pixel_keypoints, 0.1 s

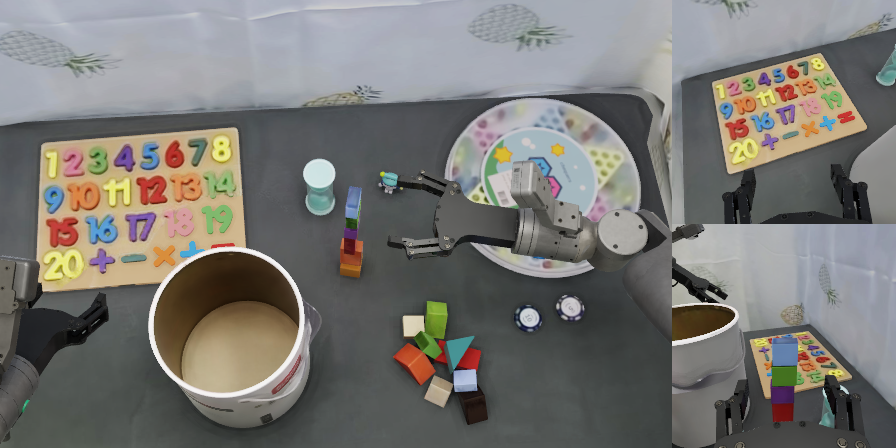R 79 -15 1011, -99 -15 7, 17 -92 35, 71. L -319 87 995, 13 -50 86, 99 15 -7, 72. Camera 1149, 0 -38 -92

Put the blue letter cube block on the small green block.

R672505499567538498578430499
